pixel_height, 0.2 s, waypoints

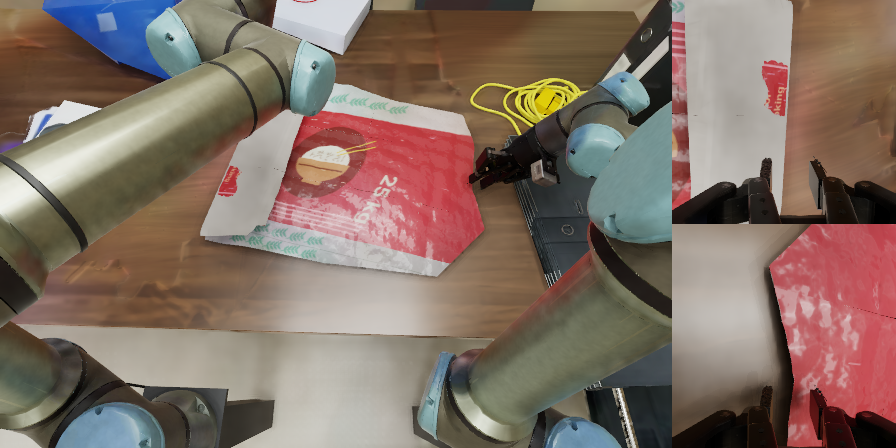R 325 712 451, -47 88 3, -88 -47 6, 33. L -210 555 515, -32 94 10, -93 -34 17, 34. Camera 750, -1 90 43, 100 2 0

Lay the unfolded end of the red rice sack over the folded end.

R477181033500500500467 L174134228497491462499
